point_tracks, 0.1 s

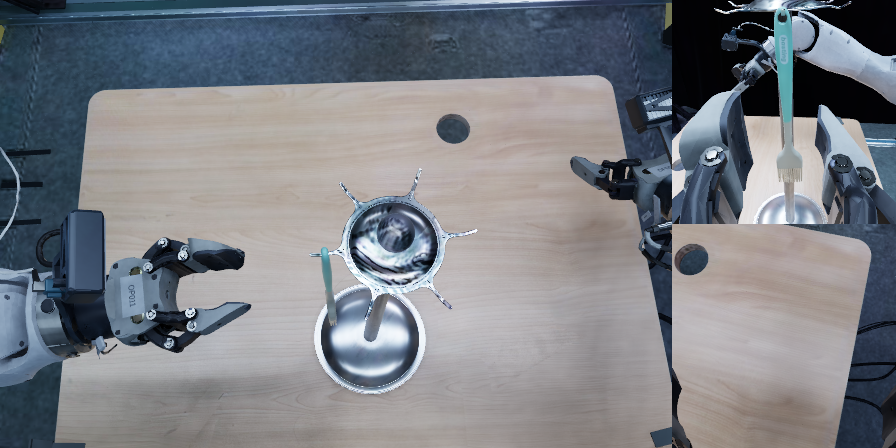R 350 -94 871, -23 -53 82, 96 -25 10, 126. L -86 50 618, 97 -19 -16, 13 93 -34, 41. Camera 932, 0 -35 -94
0: (680.6, 195.9, 0.773)
1: (564.8, 162.0, 0.863)
2: (673.9, 133.3, 0.878)
10: (112.0, 305.8, 0.637)
11: (240.9, 315.5, 0.608)
12: (235.0, 248.8, 0.628)

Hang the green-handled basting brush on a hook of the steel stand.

done
